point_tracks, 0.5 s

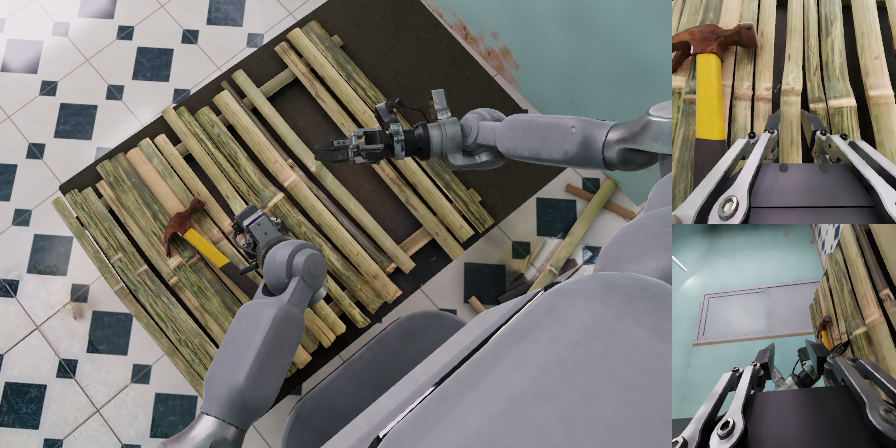R -27 -127 1022, -99 11 -3, 0 23 97, 48. L -167 7 1167, -36 -23 91, 78 -61 16, 28. Camera 1157, 0 -24 -97
0: (387.3, 145.2, 1.026)
1: (320.2, 145.6, 0.990)
2: (321.0, 159.1, 1.055)
10: (268.6, 242.4, 1.058)
11: (263.2, 220.2, 1.171)
12: (244.2, 234.7, 1.163)

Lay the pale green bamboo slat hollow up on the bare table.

0: (387.3, 145.2, 1.026)
1: (320.1, 145.6, 0.989)
2: (321.0, 159.0, 1.055)
10: (267.4, 239.7, 1.036)
11: (256.4, 221.6, 1.147)
12: (248.4, 227.7, 1.143)
